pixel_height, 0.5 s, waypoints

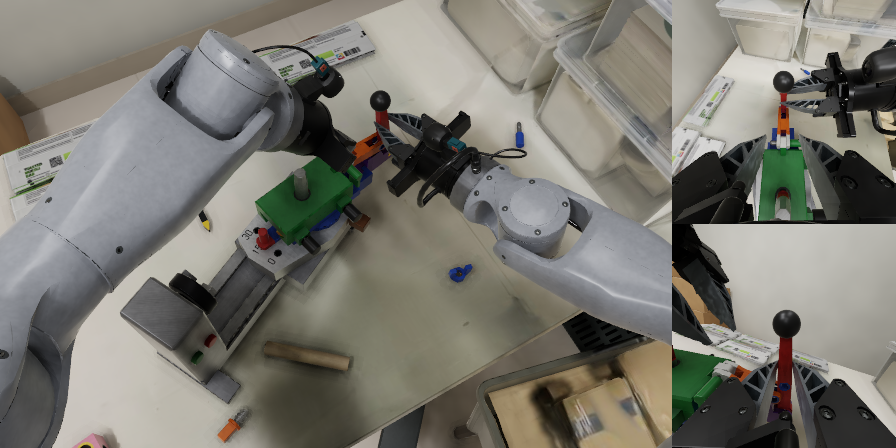R 67 639 488, -65 17 74, 72 -18 67, 16. L 2 614 437, 44 80 40, 67 0 -74, 40. Camera 809, 0 89 46, 100 0 0

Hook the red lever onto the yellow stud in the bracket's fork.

R379127167508500490484 L338142195500500500499
